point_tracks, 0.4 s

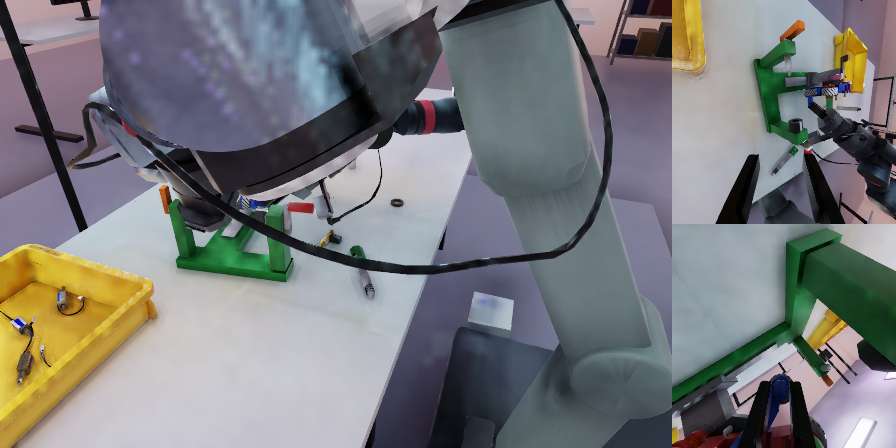R -136 -44 889, -78 62 10, -18 -7 -98, 16. L -162 -30 658, -1 33 94, 30 -90 32, 43. Camera 538, -1 -84 -54
0: (314.5, 163.6, 0.877)
1: (270.6, 202.7, 0.906)
2: (264.7, 200.6, 0.871)
10: (204.1, 166.8, 0.545)
11: (234.2, 185.0, 0.668)
12: (217.8, 223.0, 0.648)

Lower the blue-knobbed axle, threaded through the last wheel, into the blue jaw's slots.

0: (314.0, 163.9, 0.878)
1: (271.1, 203.5, 0.913)
2: (263.3, 200.7, 0.865)
10: (204.1, 166.8, 0.545)
11: (234.2, 185.0, 0.668)
12: (217.8, 223.1, 0.648)
